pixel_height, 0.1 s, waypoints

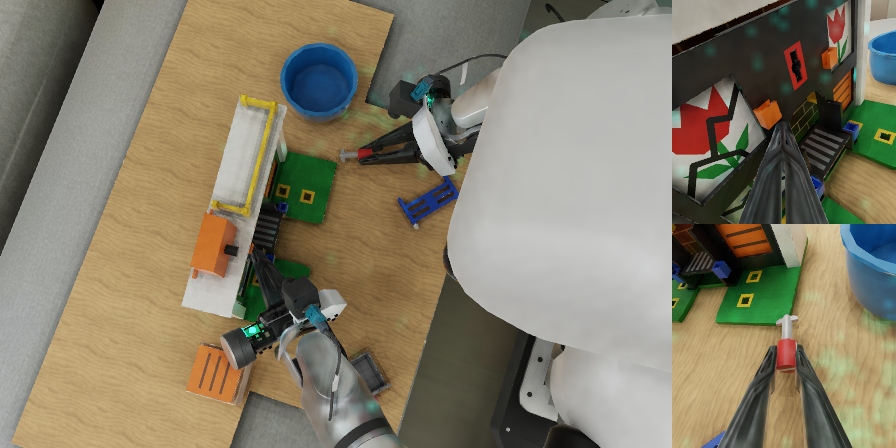R 41 912 261, -88 46 -14, 1 32 95, 12. L -89 855 127, -48 9 87, 86 26 45, 0. Camera 955, 0 98 18, 100 0 0

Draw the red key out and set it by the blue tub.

R372150039509499500488 L258252100500499500500
